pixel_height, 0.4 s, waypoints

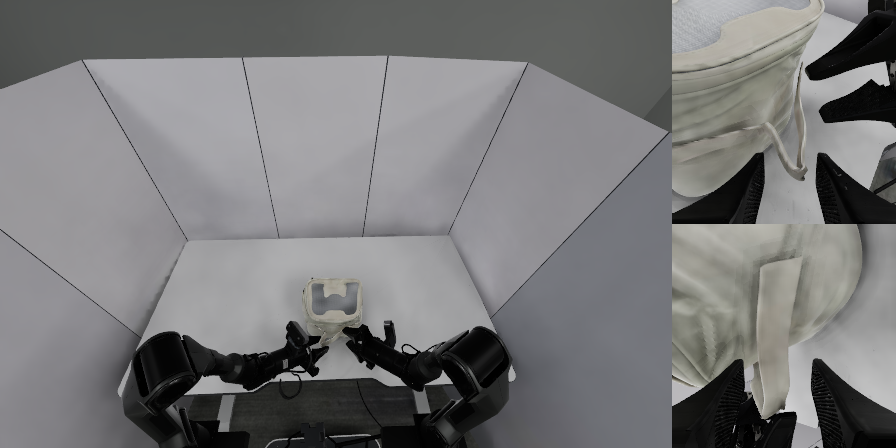R 50 814 320, -70 44 56, 19 88 -44, 44. L -34 818 299, 74 48 48, 61 -16 -78, 35. Camera 904, 1 71 70, 100 -1 0

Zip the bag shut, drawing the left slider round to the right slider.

R343333080505499503490 L311347096503501507505
